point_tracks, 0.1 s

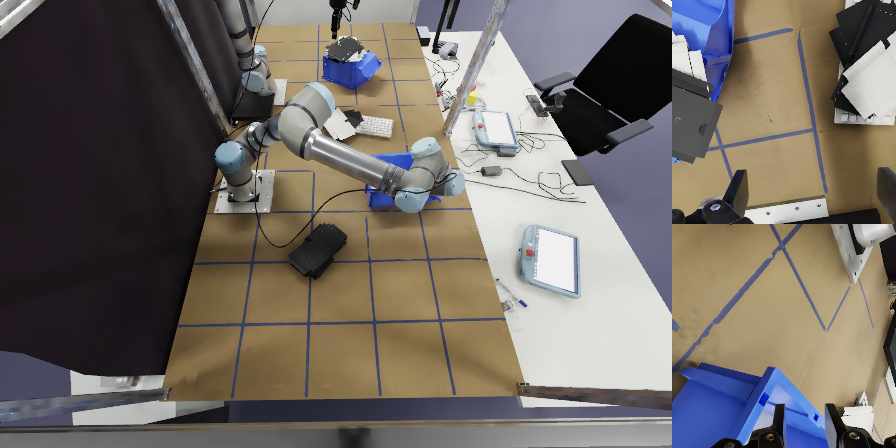R 172 -156 1036, -58 -11 81, -49 -74 -46, 30. L 0 -889 1252, -7 46 88, -16 87 -47, 87. Camera 1018, -1 -49 -87
0: (404.8, 183.5, 0.939)
1: (383.1, 188.9, 1.047)
2: (377.7, 178.5, 1.024)
10: (338.0, 3.9, 1.146)
11: (334.1, 40.6, 1.227)
12: (337.7, 28.4, 1.277)

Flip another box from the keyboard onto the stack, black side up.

0: (409.1, 146.2, 0.958)
1: (387.0, 157.2, 1.065)
2: (381.0, 146.9, 1.042)
